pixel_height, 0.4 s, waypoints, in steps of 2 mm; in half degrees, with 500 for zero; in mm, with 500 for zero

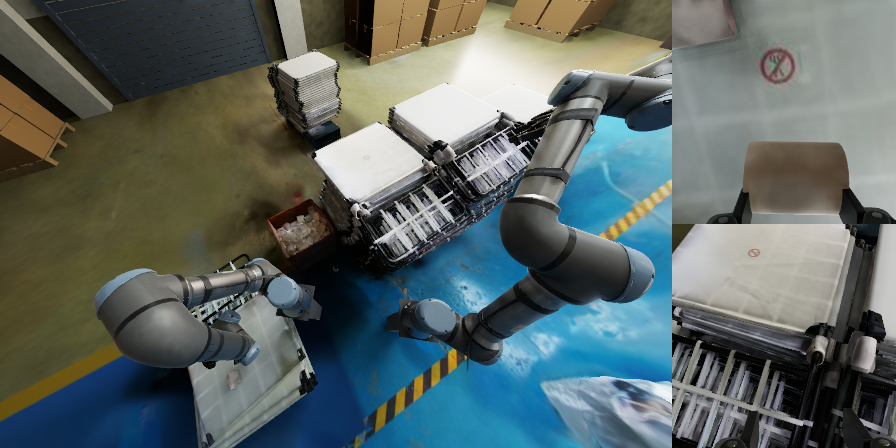R 625 474 632, -46 80 39, 64 0 76, 60. L -537 1106 -50, 13 99 0, -47 6 88, 62. Camera 1592, -6 86 51, 100 7 0

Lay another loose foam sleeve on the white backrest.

R514135559500500500499 L248376238495483512478
